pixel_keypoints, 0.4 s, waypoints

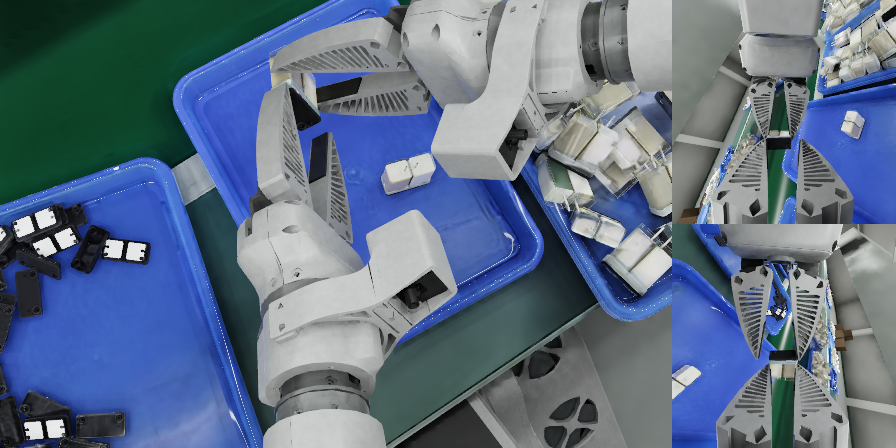R -25 -120 657, -82 0 57, -50 -47 -73, 42. L -29 -80 643, -9 -77 63, 52 51 69, 57. Camera 767, 0 -20 -98

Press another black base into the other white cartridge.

R596273498475311476462290523 L470523499469368476446331520
